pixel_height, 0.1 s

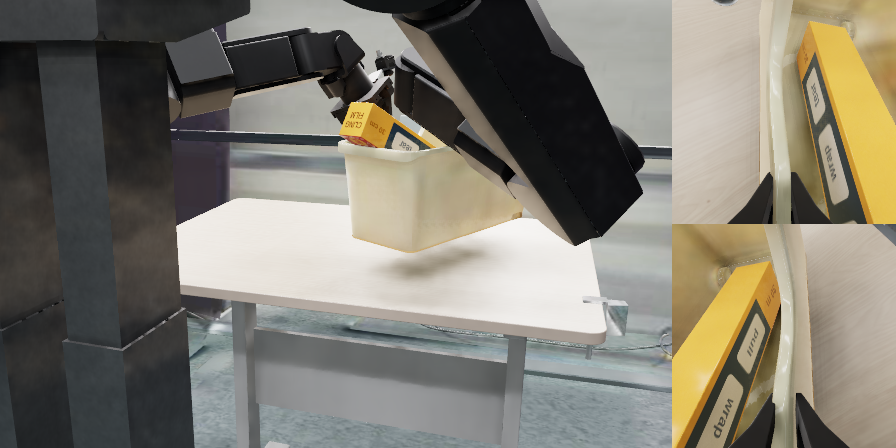R 198 143 1002, 30 73 62, 64 33 -69, 10. L 88 136 1115, 57 80 20, 64 -28 -72, 8. Camera 342, 0 25 97, 100 0 0

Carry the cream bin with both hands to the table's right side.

R476160186498505500490 L401145192498505501492
